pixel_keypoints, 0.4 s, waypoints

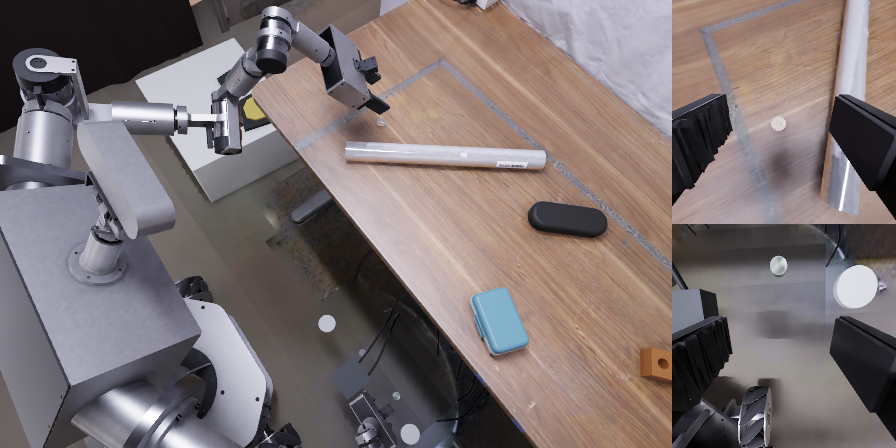R 120 537 1235, 19 25 95, 55 77 -32, 72. L 89 -285 951, 64 18 75, 19 91 -38, 72. Base. Camera 890, 0 -38 -92

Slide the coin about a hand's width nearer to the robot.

done
